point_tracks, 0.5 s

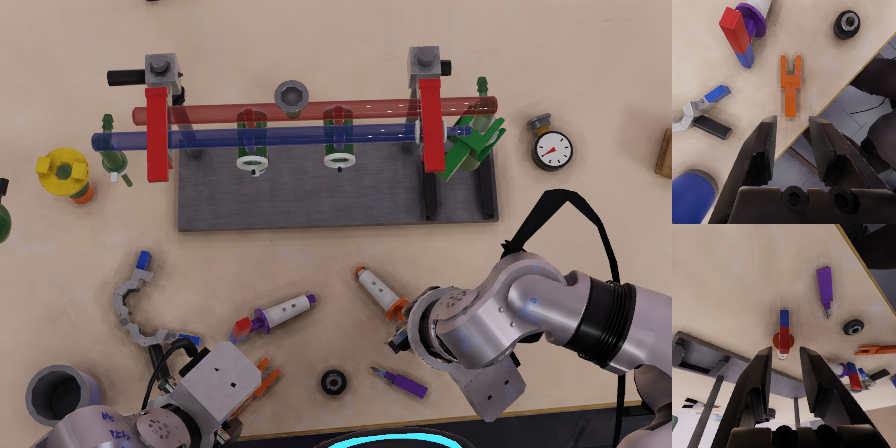R 79 94 871, -18 7 98, -75 63 -18, 27. L -109 182 874, 28 1 96, 72 66 -21, 30. Camera 927, 0 -28 -96
0: (456.6, 327.1, 0.754)
1: (435.9, 306.1, 0.876)
2: (400.0, 338.1, 0.867)
10: (165.6, 440.6, 0.759)
11: (240.8, 431.2, 0.869)
12: (204.4, 394.5, 0.879)

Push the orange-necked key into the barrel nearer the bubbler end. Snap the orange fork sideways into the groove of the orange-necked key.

0: (452.3, 326.1, 0.769)
1: (431.7, 304.9, 0.891)
2: (396.9, 335.9, 0.883)
10: (172.9, 438.4, 0.775)
11: (244.2, 428.4, 0.886)
12: (208.3, 392.2, 0.896)
